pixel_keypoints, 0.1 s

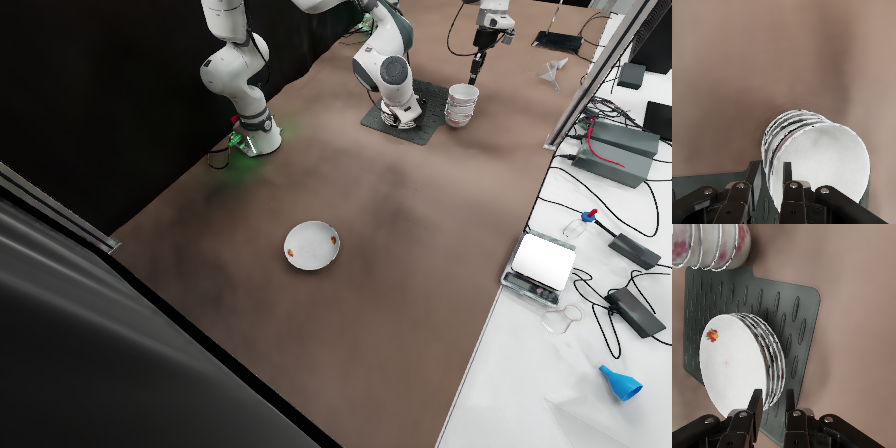R 230 -391 1084, 24 -4 97, -25 96 10, 21. L 524 -550 1159, -5 78 62, -49 53 -69, 22. Camera 860, -8 -55 -83

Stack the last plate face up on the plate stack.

R558328475561340480555361477 L650211487637268485638265494
